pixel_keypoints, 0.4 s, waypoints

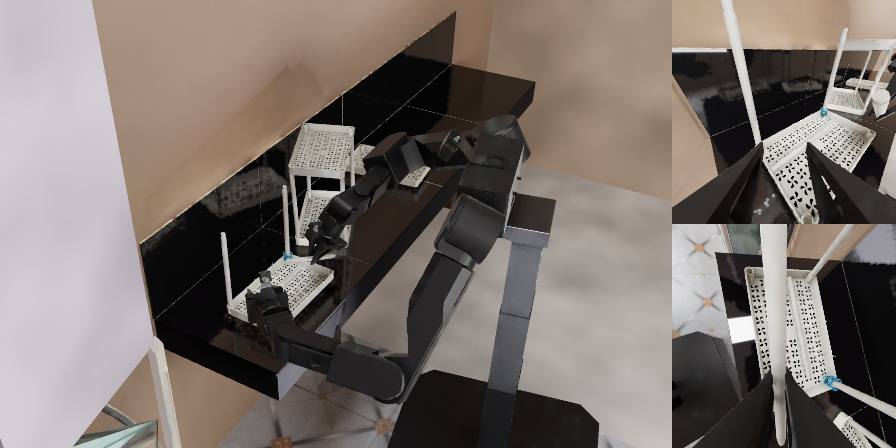R -64 96 2039, -51 81 28, -72 -58 38, 10. L -195 169 1915, -35 -41 84, 94 -20 29, 47. Base. Camera 1380, 0 -83 -56

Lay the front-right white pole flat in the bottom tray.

R480525491471581505465575503 L427661485426610481398622479 B500500501
